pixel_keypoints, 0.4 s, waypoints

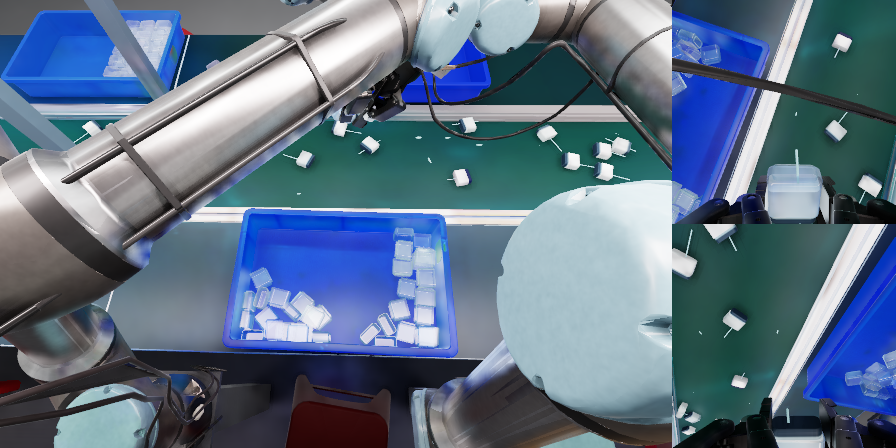R 38 -215 655, -60 50 63, 29 87 -41, 43. L 11 -218 630, -16 46 88, -29 -87 40, 44. Camera 765, -1 -41 -91

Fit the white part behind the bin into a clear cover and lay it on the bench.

R562259493516327481520339506 L519239499498299510514356489
